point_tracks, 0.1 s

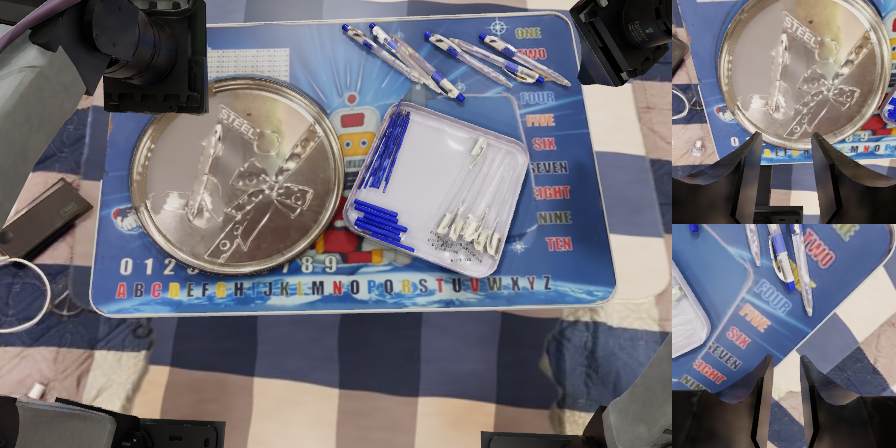R 306 -187 722, -33 -5 94, 72 -66 22, 21. L -161 -124 610, 4 -13 99, 100 3 -3, 40. Camera 733, -2 -30 -95
0: (678.6, 43.4, 0.609)
1: (581.1, 77.6, 0.718)
2: (602.9, 56.8, 0.727)
10: (132.4, 91.0, 0.491)
11: (206.1, 101.9, 0.609)
12: (146.8, 100.4, 0.611)

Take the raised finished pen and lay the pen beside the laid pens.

0: (702.2, 52.5, 0.556)
1: (599.2, 76.5, 0.669)
2: (628.8, 60.7, 0.675)
10: (133.5, 92.9, 0.495)
11: (206.0, 104.9, 0.614)
12: (147.1, 103.5, 0.615)
